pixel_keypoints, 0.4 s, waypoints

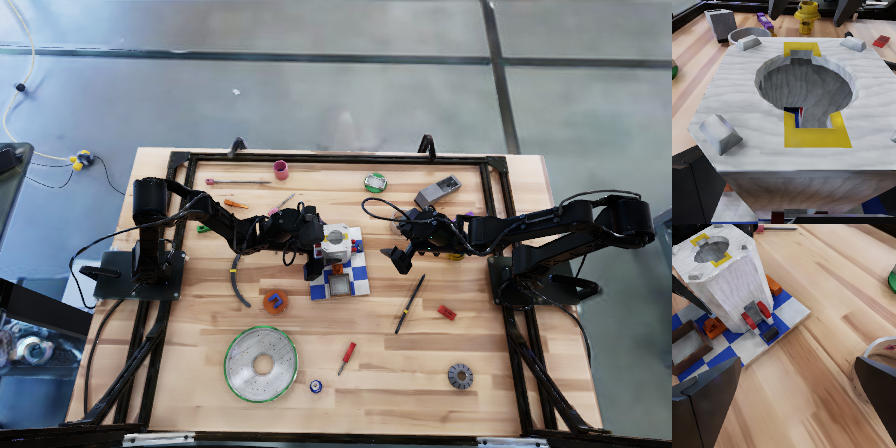R 144 40 1017, -66 0 75, 55 -68 48, 80. L -2 56 1047, 87 11 48, 11 90 -42, 79. Camera 1024, 1 -42 -91

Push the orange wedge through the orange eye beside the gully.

R596525500547544500566503500 L455526498500561497495504500
